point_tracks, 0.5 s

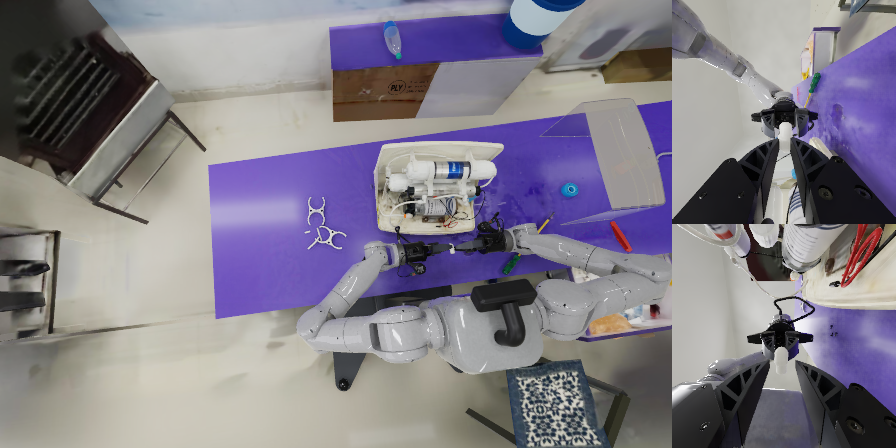R 428 90 1087, -99 13 -2, 1 22 98, 33. L 397 81 1086, 99 -13 3, 0 22 98, 20. Camera 1381, 0 -22 -98
0: (490.9, 245.1, 1.090)
1: (460.4, 248.4, 1.061)
2: (454.7, 250.5, 1.113)
10: (415.3, 251.9, 1.082)
11: (446.8, 248.0, 1.106)
12: (450.9, 246.3, 1.066)

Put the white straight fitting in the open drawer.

0: (485.0, 245.5, 1.089)
1: (452.8, 249.8, 1.075)
2: (450.7, 250.5, 1.095)
10: (415.3, 251.8, 1.082)
11: (446.9, 247.9, 1.104)
12: (450.7, 246.4, 1.068)
